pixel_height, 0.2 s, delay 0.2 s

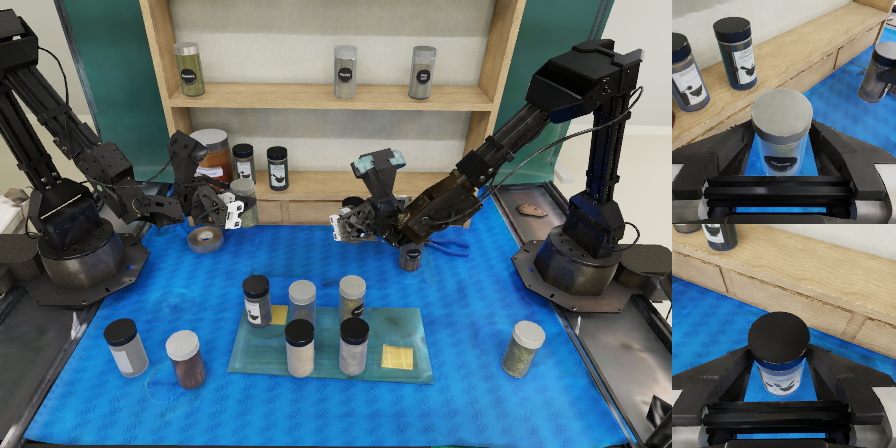R 46 486 695, -38 45 81, 90 -4 44, 41. L -166 448 695, 65 31 69, 73 -1 -68, 41. Camera 603, 1 59 81, 100 -2 0

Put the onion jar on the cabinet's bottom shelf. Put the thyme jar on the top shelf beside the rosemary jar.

R361211121501502499489 L245190168501497498490
